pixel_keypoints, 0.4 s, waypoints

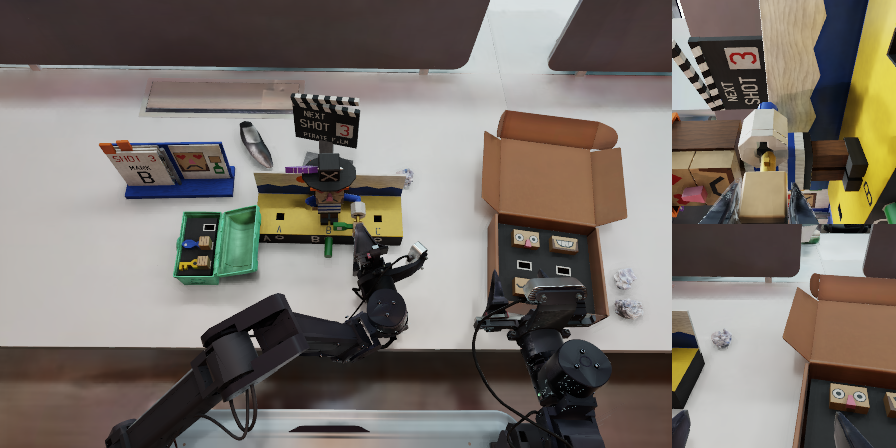R 287 86 725, -4 -77 63, 100 -1 4, 71. L 44 16 851, -26 -86 45, 0 47 88, 20. Camera 876, 1 -46 -89

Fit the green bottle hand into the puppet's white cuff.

R705688500652582500711580500 L543596503523514499524501505
